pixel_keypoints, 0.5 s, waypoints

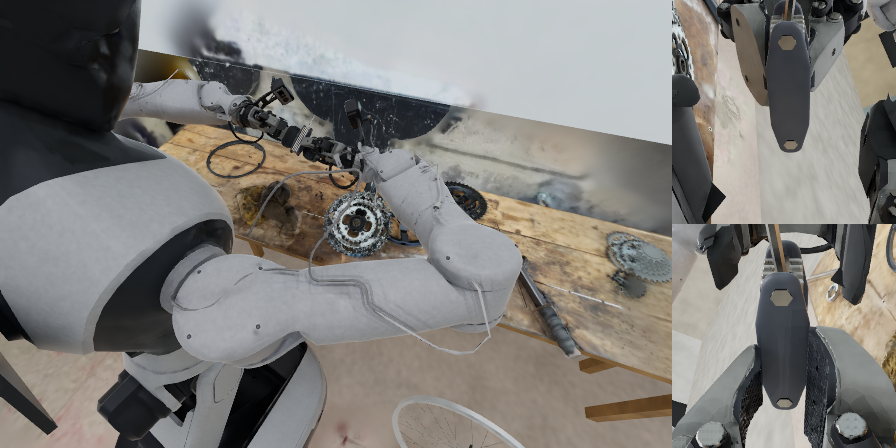R -76 -198 706, -86 -38 34, 28 20 94, 18. L -118 -235 728, 84 43 -33, -28 -19 -94, 59. Camera 658, -1 -61 -79

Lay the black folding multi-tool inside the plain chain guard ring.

R512403501469378513472384489 L423348490453361500463379479
